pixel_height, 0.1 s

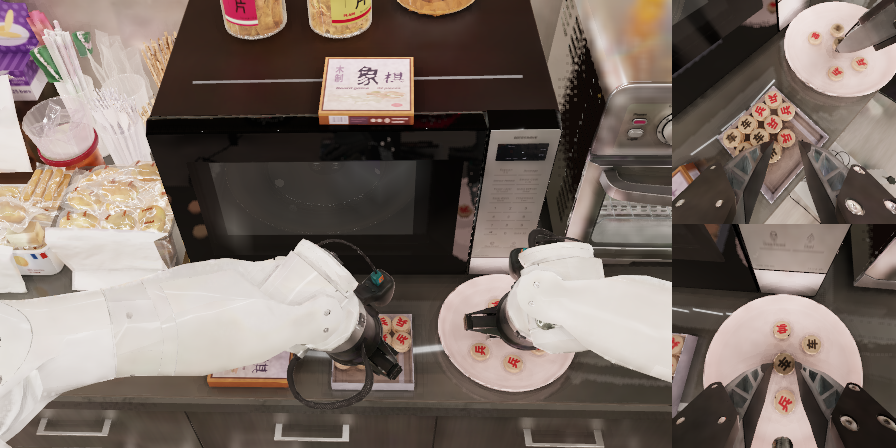R 196 816 508, -2 91 42, 100 0 4, 24. L 13 807 472, 31 91 28, 67 0 -74, 30. Camera 847, -4 75 66, 100 5 0

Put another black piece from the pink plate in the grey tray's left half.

R504321053501500500497 L357342063501499500509
